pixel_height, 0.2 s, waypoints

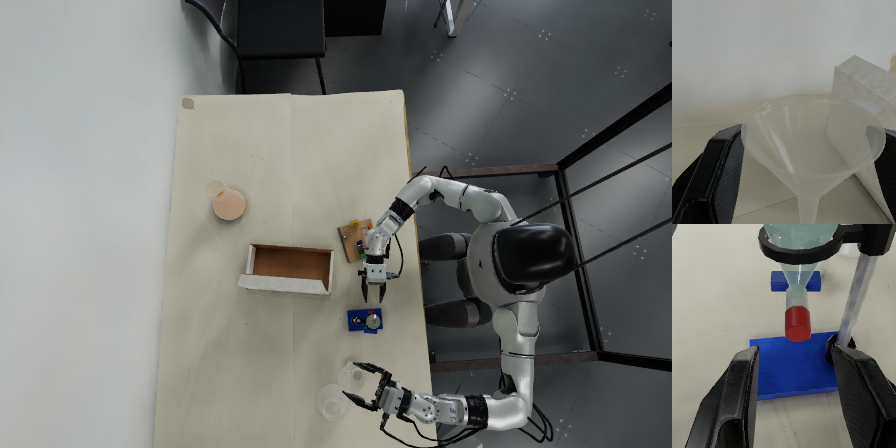R 104 1050 55, -3 35 -94, -100 1 4, 35. L 36 887 -131, -92 1 39, 39 -2 92, 59. Camera 1143, 0 97 25, 100 0 0

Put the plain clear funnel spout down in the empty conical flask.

R373299094499502500501 L339407253499462500488
